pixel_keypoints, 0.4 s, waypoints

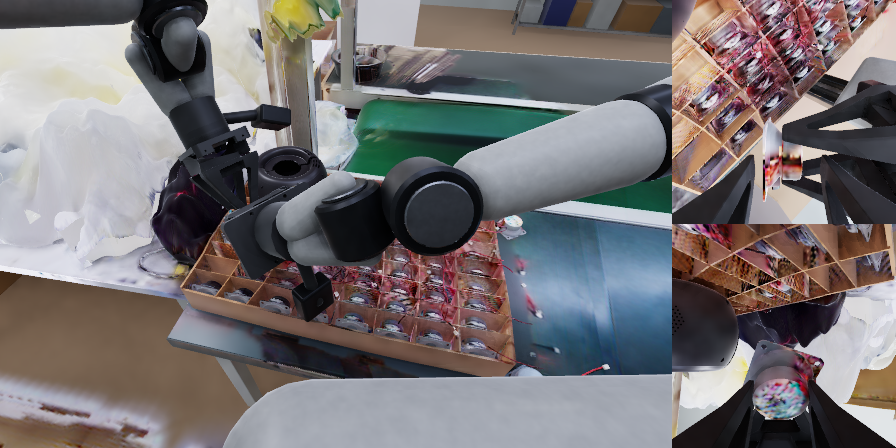R -106 0 423, -54 -5 84, -75 48 -45, 33. L -117 -19 424, 38 88 30, 55 5 -84, 41. Base. Camera 459, -1 -70 -72

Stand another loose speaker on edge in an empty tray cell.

R457511498431489492403513504 L361342500411478535404477473 B500500500
